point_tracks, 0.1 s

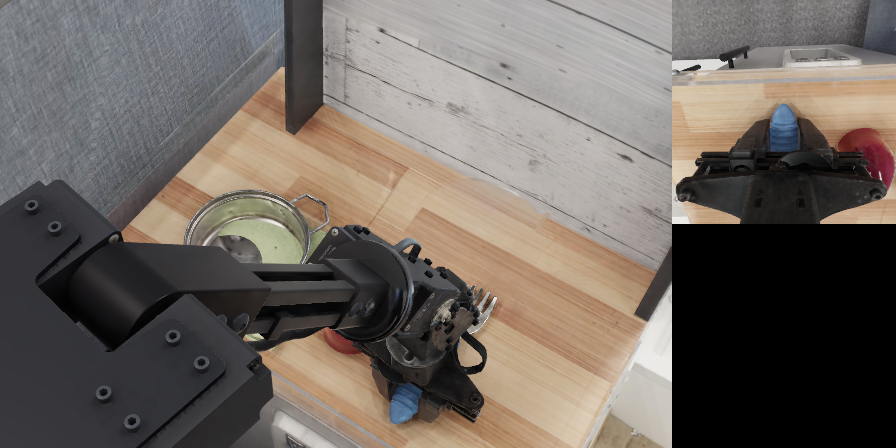R 54 121 644, 5 52 85, -81 -48 34, 22. Camera 612, 0 -57 -82
0: (415.8, 320.9, 0.542)
1: (436.6, 409.6, 0.637)
2: (387.7, 377.5, 0.652)

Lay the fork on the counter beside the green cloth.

0: (415.8, 320.8, 0.542)
1: (432.3, 406.7, 0.639)
2: (391.8, 380.2, 0.650)
